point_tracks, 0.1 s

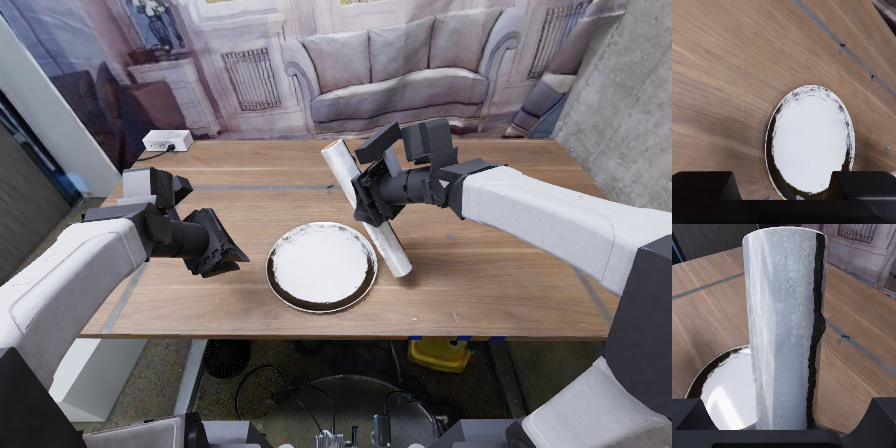R 59 -26 633, -64 0 77, 62 -60 51, 42. L -182 74 595, 31 11 94, 79 -59 -19, 24. Camera 618, -1 -69 -72
0: (414.8, 209.0, 0.540)
1: (356.3, 220.3, 0.617)
2: (373.9, 202.4, 0.649)
10: (192.8, 263.2, 0.482)
11: (248.2, 256.4, 0.591)
12: (231.4, 269.4, 0.599)

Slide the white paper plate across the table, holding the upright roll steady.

0: (396.5, 207.8, 0.522)
1: (341.6, 197.3, 0.598)
2: (348.4, 191.7, 0.608)
10: (200.4, 276.5, 0.503)
11: (256.0, 268.3, 0.608)
12: (241.9, 283.4, 0.616)
